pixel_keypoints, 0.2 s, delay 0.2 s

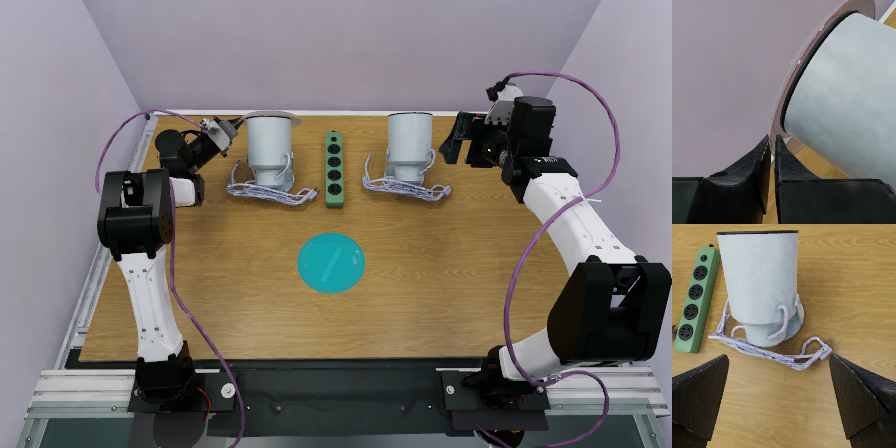R 263 -163 849, -28 -48 83, 95 -3 30, 82. L -233 -251 976, 69 -68 25, 64 73 25, 4. Camera 854, 1 -53 -85

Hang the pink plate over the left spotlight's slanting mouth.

R658416500602384499645386501 L366395502406352500401343502
